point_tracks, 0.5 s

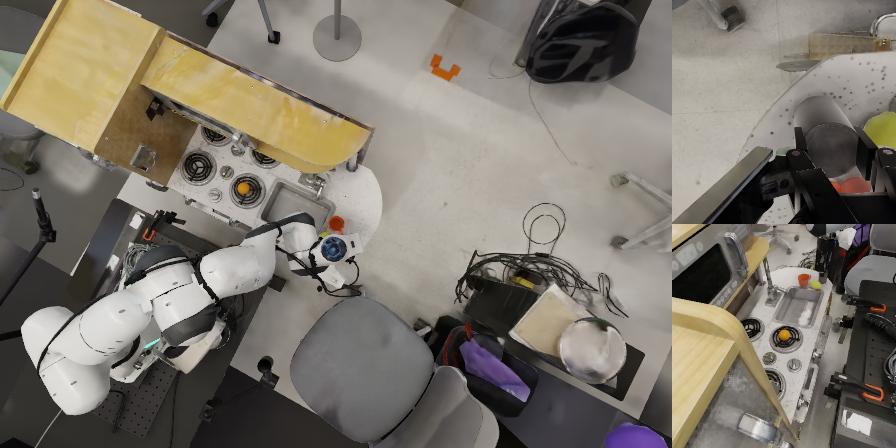R -3 94 1412, 0 9 100, -88 -48 4, 37. Camera 1467, 1 -9 -100
0: (335.1, 249.8, 1.292)
1: (342.2, 254.7, 1.411)
2: (327.9, 246.9, 1.413)

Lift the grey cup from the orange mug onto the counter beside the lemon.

0: (334.4, 249.9, 1.294)
1: (347.6, 258.2, 1.411)
2: (321.2, 243.8, 1.415)
